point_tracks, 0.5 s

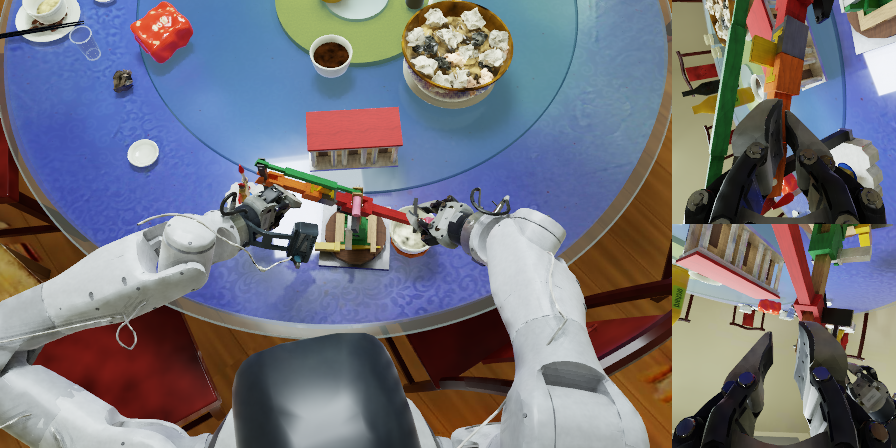R 151 -19 970, -49 -22 84, -54 84 -9, 17. L -81 -47 965, 58 -36 73, -27 76 59, 0. Camera 1139, -1 -36 -93
0: (464.1, 228.5, 0.869)
1: (423.9, 205.2, 0.972)
2: (413.4, 221.9, 0.969)
10: (244.9, 222.1, 0.877)
11: (290.5, 202.7, 0.971)
12: (292.9, 194.0, 0.959)

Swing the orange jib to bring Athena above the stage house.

0: (464.1, 228.4, 0.869)
1: (424.1, 204.9, 0.972)
2: (413.2, 222.3, 0.969)
10: (243.8, 197.5, 0.912)
11: (294.7, 179.1, 0.992)
12: (295.1, 169.9, 0.980)
